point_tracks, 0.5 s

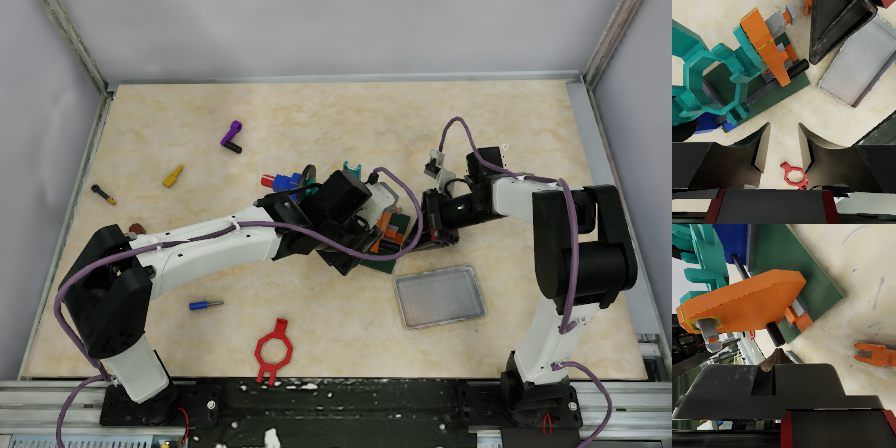R 133 39 999, -80 23 55, 59 20 78, 0. L 22 49 948, 45 8 89, 64 67 -38, 43. Camera 953, -4 -49 -87
0: (466.3, 230.3, 0.934)
1: (404.1, 243.7, 0.991)
2: (409.2, 245.5, 1.007)
10: (315.8, 249.1, 0.841)
11: (359.9, 263.9, 0.936)
12: (337.0, 239.5, 0.960)

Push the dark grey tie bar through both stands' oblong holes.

0: (475.3, 233.8, 0.931)
1: (412.8, 246.5, 0.991)
2: (418.0, 248.2, 1.007)
10: (277.2, 259.6, 0.880)
11: (311.7, 235.4, 0.982)
12: (309.2, 224.4, 0.974)
